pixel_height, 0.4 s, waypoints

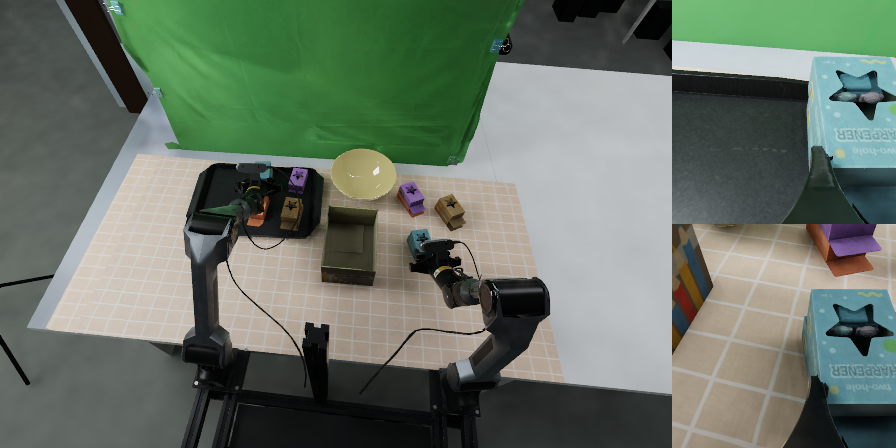R 286 928 500, -13 55 82, 99 0 15, 46. L -227 927 762, -3 52 85, 100 1 3, 46. Camera 982, 2 84 54, 100 -2 0

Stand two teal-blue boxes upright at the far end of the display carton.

R427250068500500500496 L261178069500500500496
